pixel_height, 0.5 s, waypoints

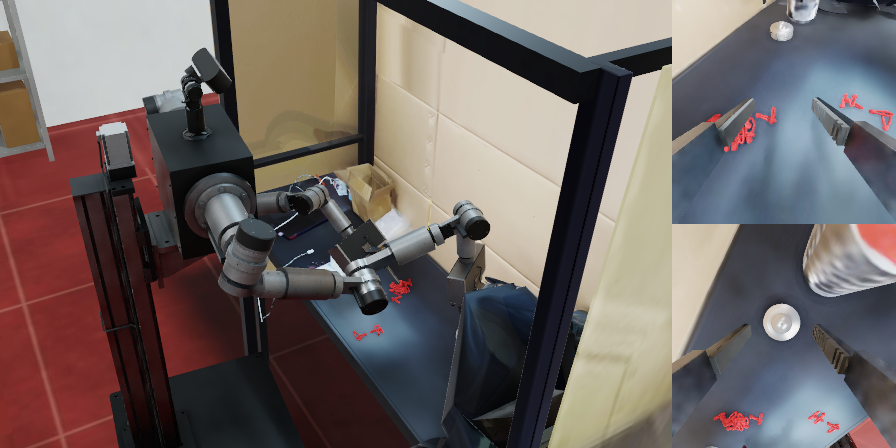R 331 1202 1345, 12 99 -6, -45 0 -89, 65. L 141 1215 1483, 60 66 -45, -59 -1 -81, 59. Camera 1272, 0 56 83, 100 0 0

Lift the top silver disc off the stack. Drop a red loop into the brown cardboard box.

R467329031500500500499 L398291041501479499485
